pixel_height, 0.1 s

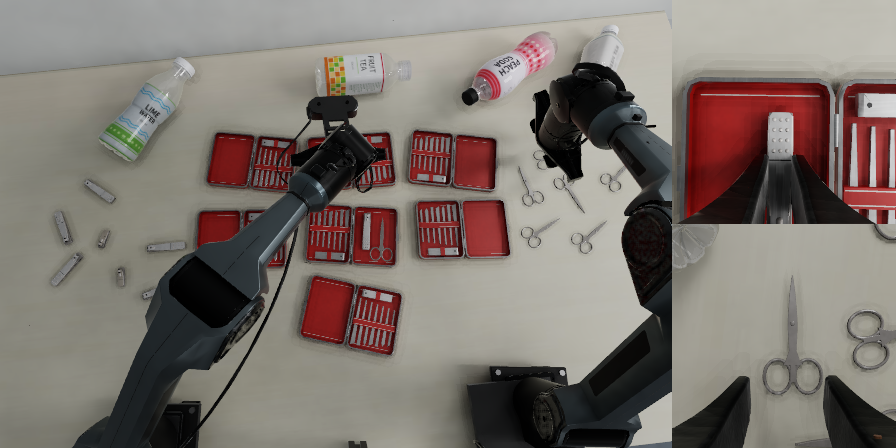R 391 658 305, 32 94 8, 24 0 -97, 42. L -7 680 298, -7 93 37, 100 4 8, 12. Camera 702, -1 97 24, 100 1 0

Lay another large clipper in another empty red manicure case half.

R553149047500502499501 L337151036504500498488
